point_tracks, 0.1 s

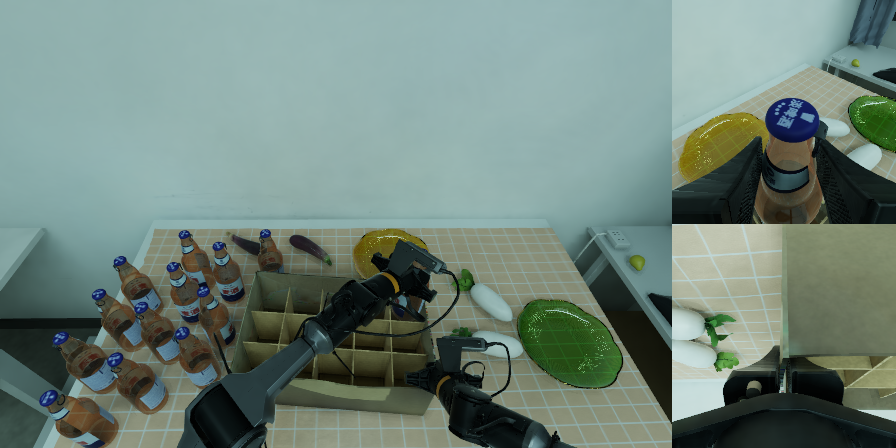R 208 306 767, 3 9 100, -100 -5 3, 4. L 177 90 772, 62 -19 76, 73 50 -47, 40. Camera 905, 1 -71 -71
0: (450.1, 388.0, 0.647)
1: (439.5, 368.1, 0.766)
2: (428.1, 367.5, 0.767)
10: (390.2, 283.5, 0.681)
11: (430.5, 273.8, 0.758)
12: (407.2, 258.4, 0.786)

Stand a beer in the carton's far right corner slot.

0: (450.0, 387.9, 0.647)
1: (438.4, 368.0, 0.767)
2: (429.0, 367.4, 0.767)
10: (388.6, 293.2, 0.705)
11: (420.5, 277.0, 0.791)
12: (412.9, 271.9, 0.800)
